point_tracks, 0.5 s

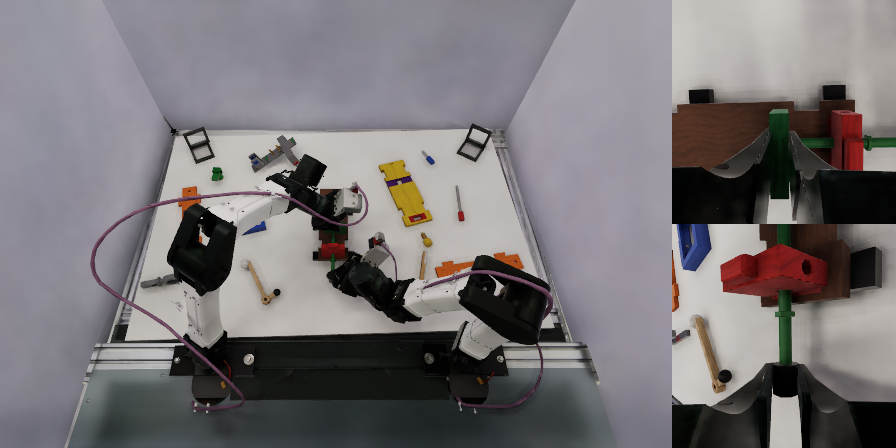R -2 135 991, -49 -34 81, 73 35 59, 19. L 7 3 1019, 72 34 60, -2 88 -47, 14. Camera 961, -1 -51 -86
0: (359.7, 297.5, 0.895)
1: (329.8, 273.1, 0.980)
2: (340.7, 277.1, 1.003)
10: (304.8, 209.0, 0.946)
11: (338.6, 230.7, 1.011)
12: (338.9, 219.7, 1.027)

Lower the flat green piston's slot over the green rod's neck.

0: (359.7, 297.5, 0.895)
1: (332.6, 274.1, 0.986)
2: (338.1, 276.1, 0.997)
10: (304.5, 212.5, 0.954)
11: (337.6, 232.5, 1.022)
12: (337.7, 226.1, 1.032)
